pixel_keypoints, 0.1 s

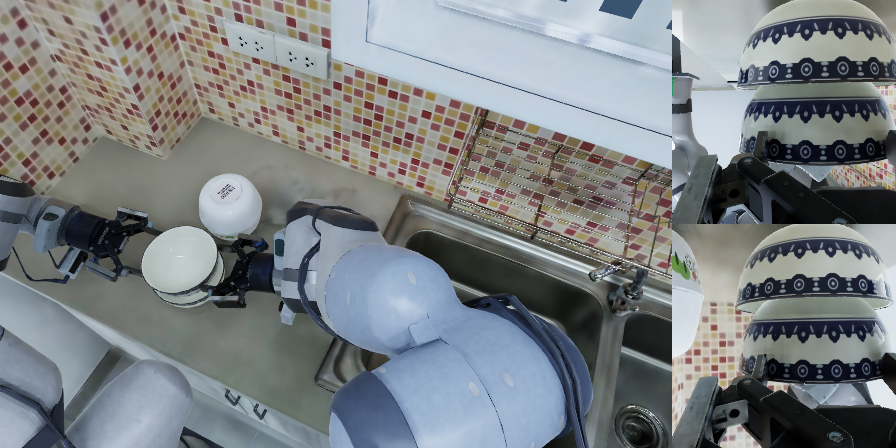R -252 86 932, -92 -4 40, -26 82 -51, 88. L -370 63 955, 93 34 11, 24 -83 50, 88. Camera 962, 0 -53 -85

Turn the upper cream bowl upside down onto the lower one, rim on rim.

R410568498368525491346597489 L269516492338517487314580487
